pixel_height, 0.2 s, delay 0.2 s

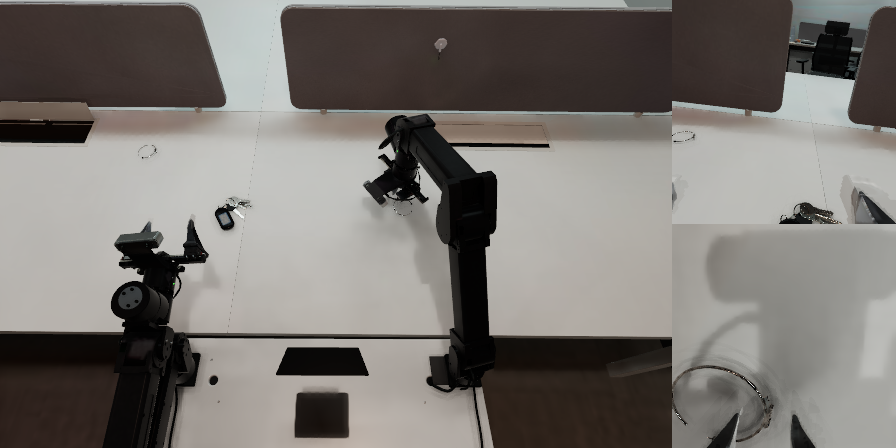R 172 839 573, 0 100 -1, -55 1 83, 23. L -335 668 378, -4 -5 100, 99 -10 4, 86. Camera 864, 0 87 50, 100 -1 0

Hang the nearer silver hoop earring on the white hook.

R398198015500500500499 L170226196
